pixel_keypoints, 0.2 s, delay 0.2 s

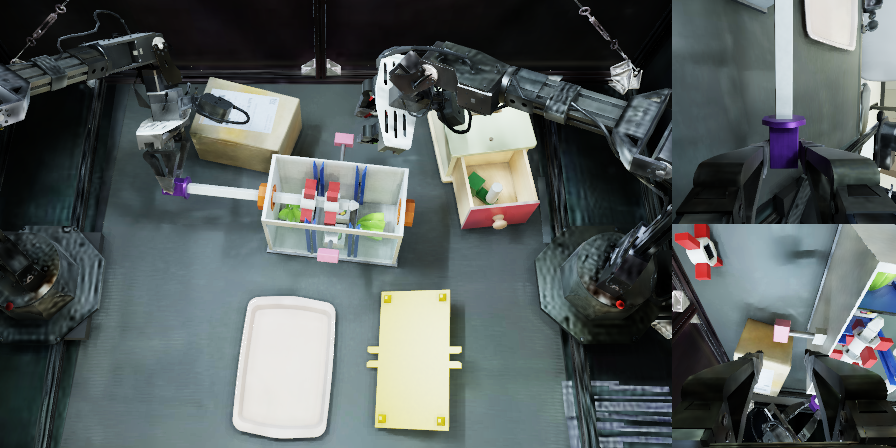R 41 -157 1024, -39 25 89, -2 96 -27, 38. L -272 -67 1061, 10 92 38, -8 39 -92, 24. Camera 1066, 0 -37 -93

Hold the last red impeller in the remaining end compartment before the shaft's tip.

R563236591550278588552317587 L323334500335444510340438490
